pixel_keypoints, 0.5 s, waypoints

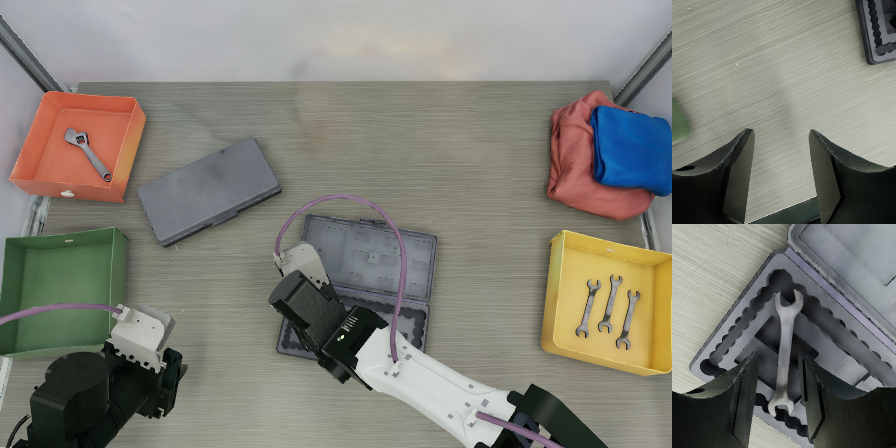R -35 159 829, -28 -9 96, 87 -45 21, 31. L -241 194 708, 28 -38 88, 92 35 -14, 45. Camera 863, 0 -37 -93

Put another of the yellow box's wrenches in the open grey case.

R554675402517639420545624416 L276794500352715500314691500
